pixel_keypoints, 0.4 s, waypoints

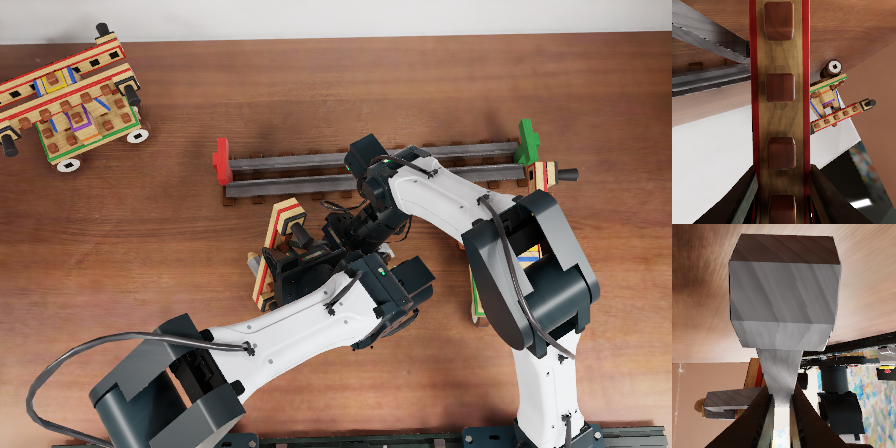R -22 78 855, -64 64 41, 53 76 -37, 11. L -78 38 768, -60 -43 67, -80 31 -51, 31. Camera 898, -1 -35 -94

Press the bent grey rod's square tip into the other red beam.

R538500507483567504489582508 L500609499443550516456543494
